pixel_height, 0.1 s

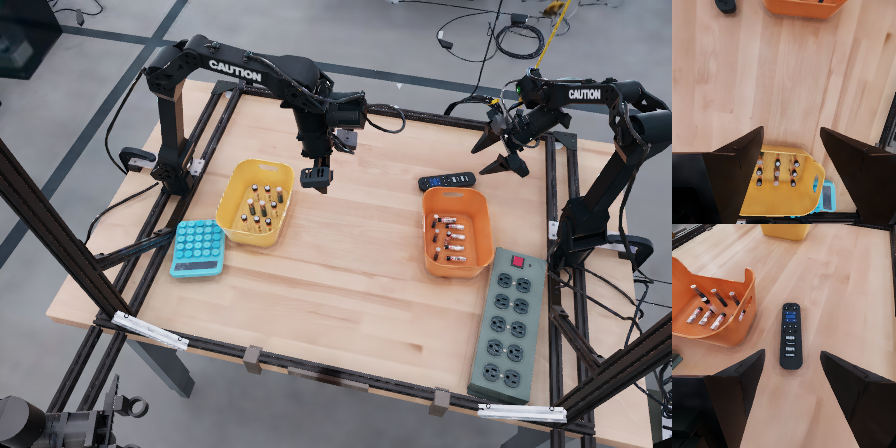R 338 911 794, -69 71 -11, -15 0 99, 62. L -26 824 672, 16 98 -10, -6 -9 -99, 64. Camera 993, 0 83 56, 100 0 0

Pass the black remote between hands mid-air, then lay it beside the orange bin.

R486149121500500500501 L325177168500500500501
